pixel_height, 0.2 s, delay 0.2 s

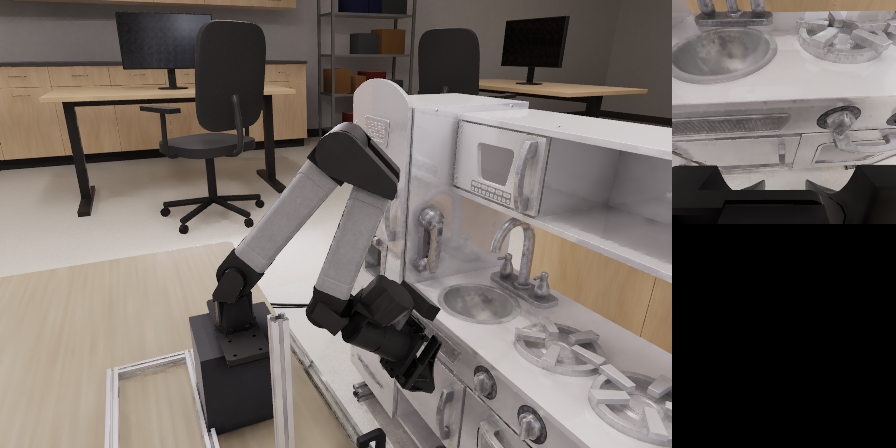R 154 554 683, 78 56 28, 34 -1 -94, 49. Camera 734, 0 35 94, 100 0 0

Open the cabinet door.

R415383170500499504499
